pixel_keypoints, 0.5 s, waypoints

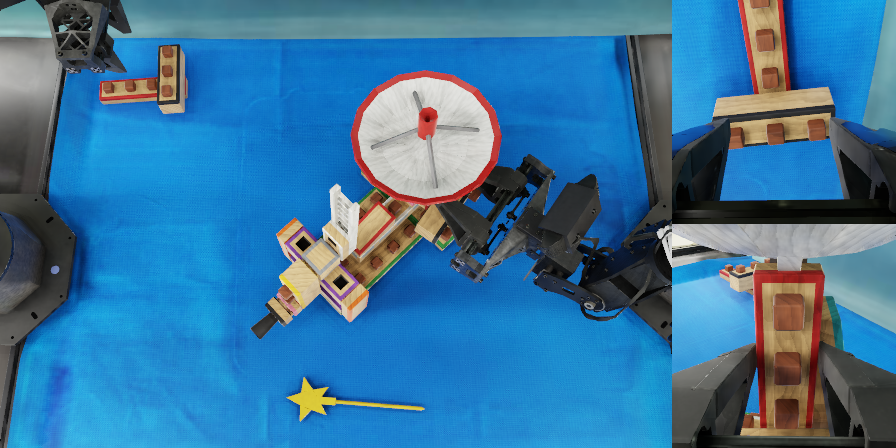R 126 -51 691, -80 -57 20, 60 -77 22, 31. L -294 -236 794, 7 25 97, 1 -97 25, 54. Camera 791, -2 -30 -95

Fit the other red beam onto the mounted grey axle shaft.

R696523500603445505613426495 L242177542281222537278297532
